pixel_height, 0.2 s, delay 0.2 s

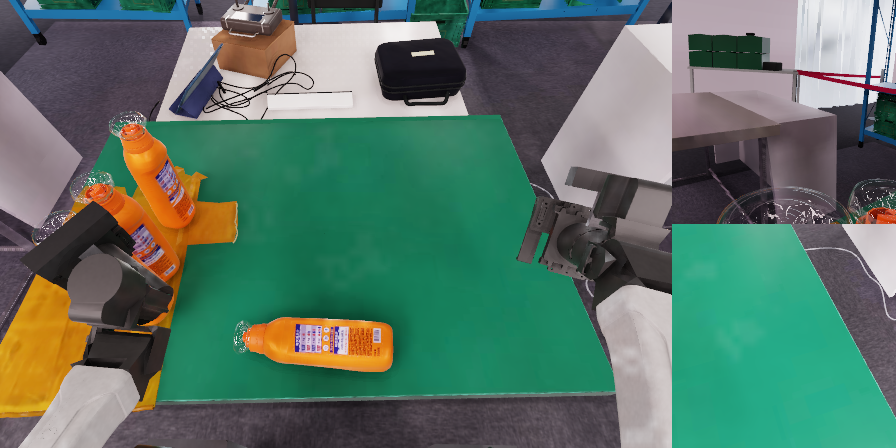R 346 522 304, 24 69 68, 95 -1 -32, 74. L -394 449 290, -83 -12 54, 55 -4 84, 51. Camera 727, -1 81 58, 100 1 0

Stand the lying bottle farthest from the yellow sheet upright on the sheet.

R549257204500500500499 L073250261499499505460
